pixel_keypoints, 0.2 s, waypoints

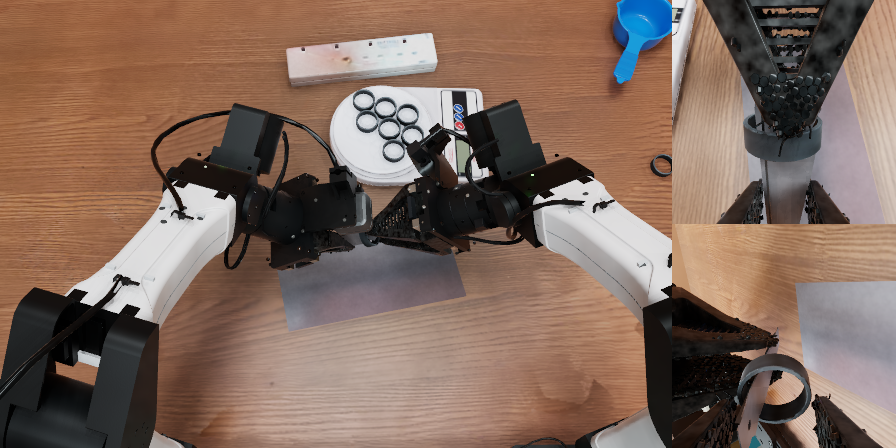R 51 12 825, -82 25 52, 57 27 77, 30. L 7 16 837, 69 23 69, 3 94 -35, 17. Camera 901, -1 -33 -94

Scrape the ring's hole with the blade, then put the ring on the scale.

R633472501539505519549512490 L429464505504510506504488498
